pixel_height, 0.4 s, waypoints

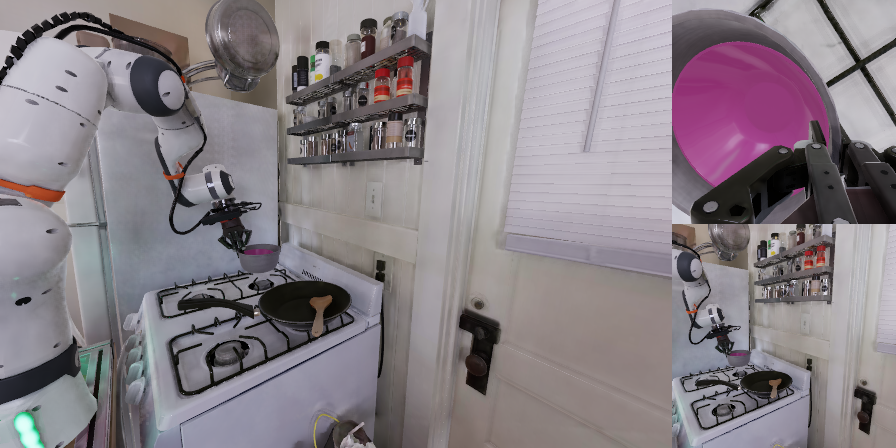R -363 299 944, 27 96 -3, -96 27 -4, 11. Camera 442, 0 18 98, 100 -3 0

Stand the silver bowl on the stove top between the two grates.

R198268150500525503489
